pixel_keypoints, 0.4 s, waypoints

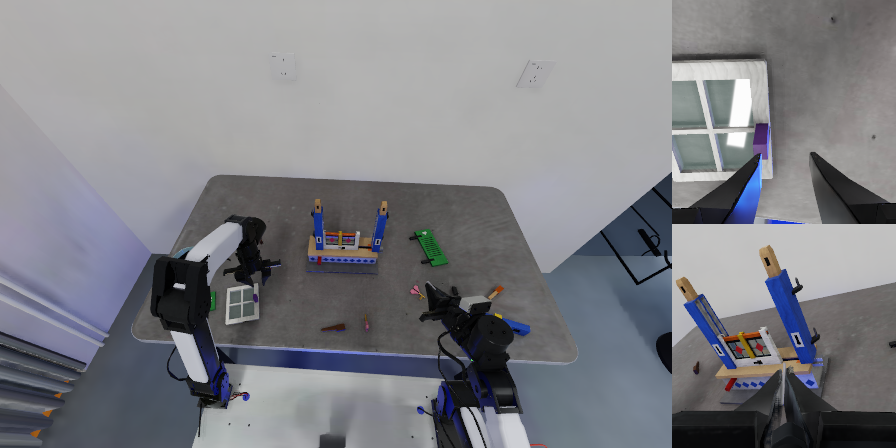R 231 157 692, -36 -59 72, 88 5 48, 0. L -249 190 887, 2 76 65, 98 -14 14, 30. Camera 890, 1 -64 -77

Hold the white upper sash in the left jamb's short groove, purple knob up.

R625656500589595500595594500 L408550503422591492409594494
